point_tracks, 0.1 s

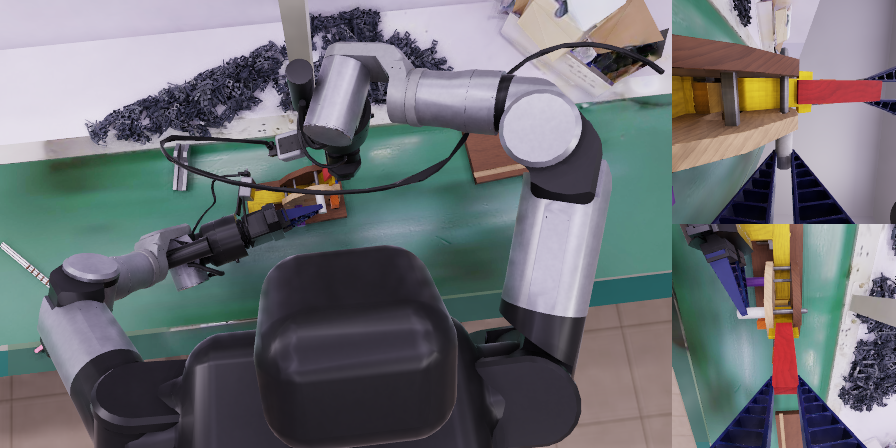R 9 -120 971, -5 20 98, -17 -97 19, 24. L -36 -32 1064, 92 -38 9, 1 -22 -98, 16. Camera 1159, 0 -20 -98
0: (345.7, 133.6, 0.854)
1: (343.3, 169.4, 0.967)
2: (339.2, 146.7, 0.976)
10: (261.6, 230.8, 1.053)
11: (317.7, 205.5, 1.047)
12: (318.1, 210.0, 1.081)

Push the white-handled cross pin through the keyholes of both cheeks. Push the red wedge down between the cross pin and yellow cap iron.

0: (343.7, 135.8, 0.860)
1: (340.5, 165.0, 0.975)
2: (338.6, 154.7, 0.979)
10: (261.6, 231.0, 1.053)
11: (317.8, 206.6, 1.054)
12: (318.0, 209.1, 1.074)
